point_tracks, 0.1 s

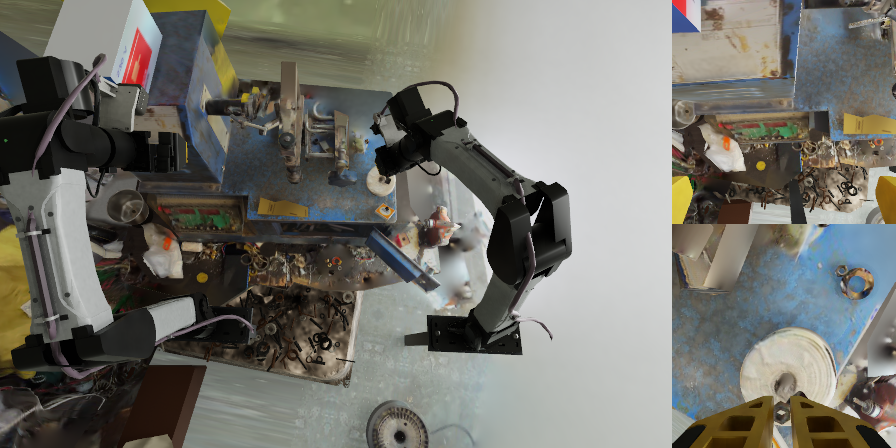R 119 -141 867, -26 10 96, 89 -37 28, 7. L -326 -128 631, 4 -17 99, 100 5 -3, 94. Camera 1132, 1 -32 -95
0: (408.6, 150.3, 0.751)
1: (381.1, 166.8, 0.863)
2: (390.6, 163.2, 0.870)
10: (101.6, 147.5, 0.512)
11: (180.6, 151.9, 0.629)
12: (116.2, 148.8, 0.632)

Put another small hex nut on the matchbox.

0: (405.5, 185.2, 0.725)
1: (385.4, 191.7, 0.843)
2: (394.7, 190.4, 0.845)
10: (101.5, 147.4, 0.512)
11: (180.5, 151.8, 0.629)
12: (116.2, 148.7, 0.632)
